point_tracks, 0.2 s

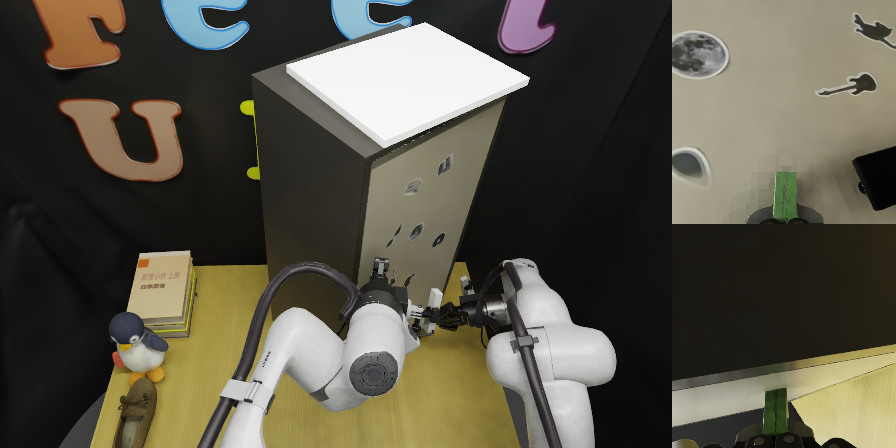R 265 283 1436, -97 19 17, 25 65 71, 0. L 88 98 1008, 10 -33 94, -10 93 34, 0. Camera 1418, 4 -70 -71
0: (468.6, 314.7, 1.415)
1: (426.4, 319.3, 1.428)
2: (427.3, 322.9, 1.443)
10: (377.4, 299.6, 0.896)
11: (378.2, 276.0, 1.012)
12: (379.5, 267.2, 1.005)

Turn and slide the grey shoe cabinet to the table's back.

0: (460.5, 308.3, 1.430)
1: (418.8, 312.2, 1.448)
2: (419.9, 315.9, 1.462)
10: (363.6, 292.4, 0.915)
11: (365.5, 270.7, 1.032)
12: (366.7, 261.9, 1.025)
